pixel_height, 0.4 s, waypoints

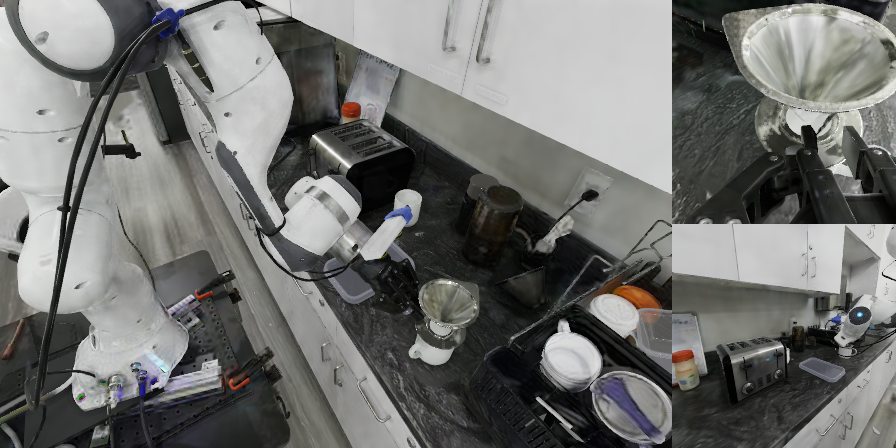R 160 596 412, 71 53 -46, -53 -2 -85, 26. Camera 719, -1 66 75, 100 1 0

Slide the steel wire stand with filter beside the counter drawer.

R423310115502501499474
